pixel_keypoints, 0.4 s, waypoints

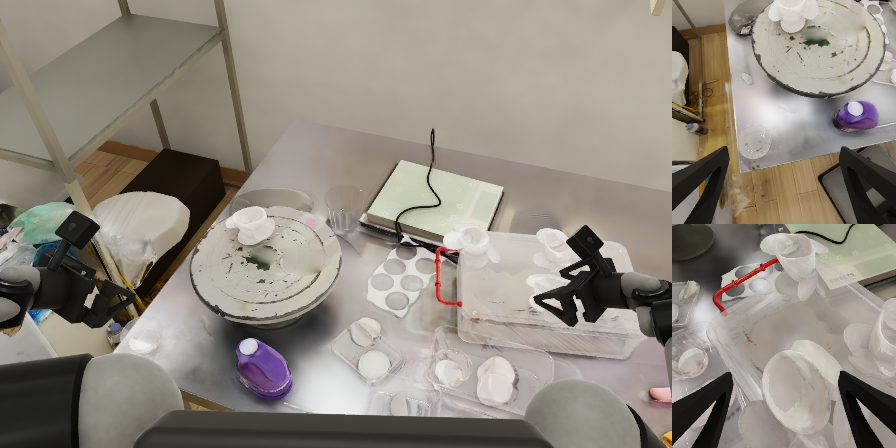R 382 111 934, -53 5 84, 73 -48 49, 83. L -353 96 824, 39 8 92, 84 36 -39, 88. Camera 906, -3 -71 -70

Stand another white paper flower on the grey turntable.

R780602513700619516729574510 L204596500299615499250571501
